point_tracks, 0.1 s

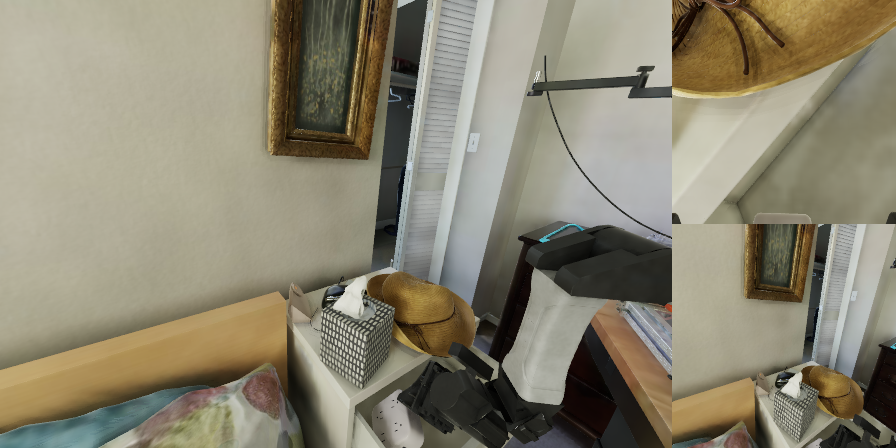R 155 385 577, -35 18 92, 77 62 18, 36. Camera 482, 5 -94 -33
0: (449.6, 433.6, 0.467)
1: (398.7, 396.9, 0.573)
2: (417.3, 409.9, 0.582)

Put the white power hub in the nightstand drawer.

0: (451.9, 436.5, 0.476)
1: (408.8, 403.6, 0.586)
2: (415.7, 407.8, 0.589)
